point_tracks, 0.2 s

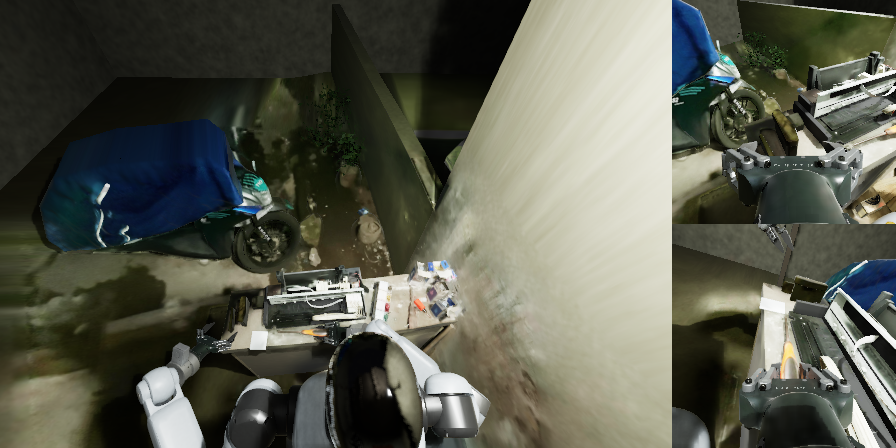R -89 462 1149, -83 17 52, 4 -93 38, 29. L -430 403 1058, 28 -25 93, 94 29 -20, 102. Camera 1226, 3 -62 -79
0: (338.8, 333.3, 1.086)
1: (314.7, 338.5, 1.140)
2: (315.6, 326.1, 1.158)
10: (204.0, 347.4, 0.946)
11: (239.7, 332.4, 1.045)
12: (213.2, 321.2, 1.070)

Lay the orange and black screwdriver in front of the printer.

0: (335.9, 334.5, 1.097)
1: (312.6, 336.0, 1.157)
2: (312.9, 331.0, 1.164)
